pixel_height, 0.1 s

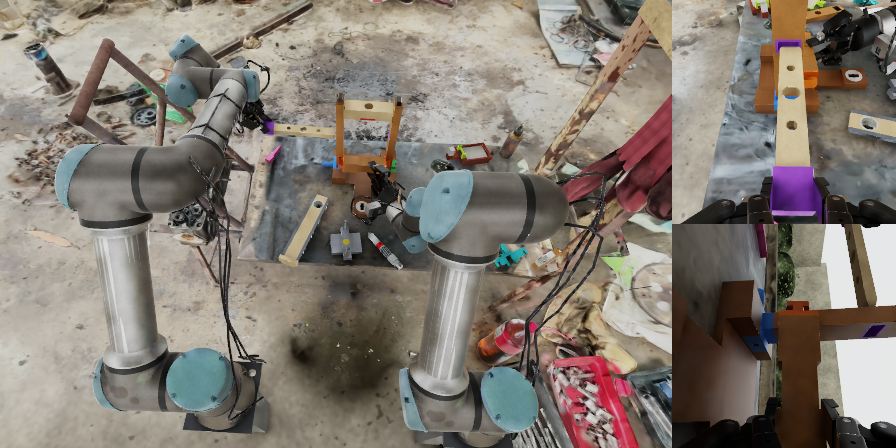R 139 937 816, -37 6 93, 2 -100 7, 39. L -198 829 895, 60 80 -4, -6 0 -100, 36. Camera 1015, 2 84 54, 100 -2 0

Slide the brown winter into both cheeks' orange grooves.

R372170077500500500461 L266125186500500500464
